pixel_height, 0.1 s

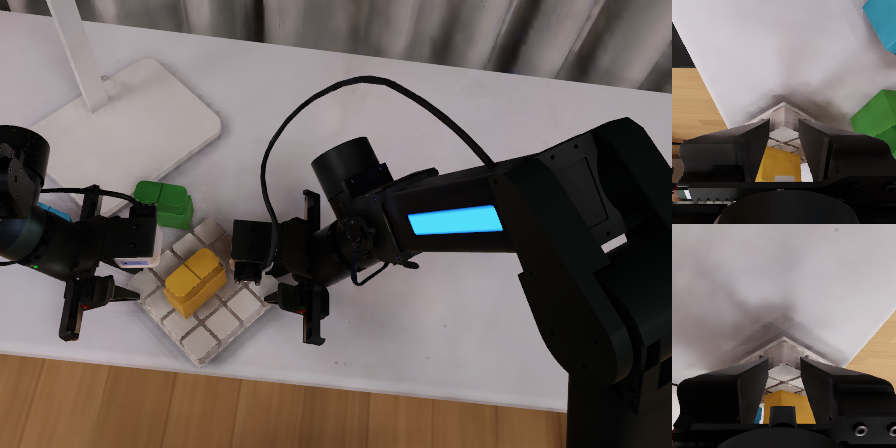R -11 704 289, -57 82 0, 1 0 -100, 26. L -164 705 288, 57 82 1, -2 0 100, 26. Camera 739, 8 88 47, 100 -9 0

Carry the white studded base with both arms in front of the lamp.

R272290027500500501474 L138288027501500499474
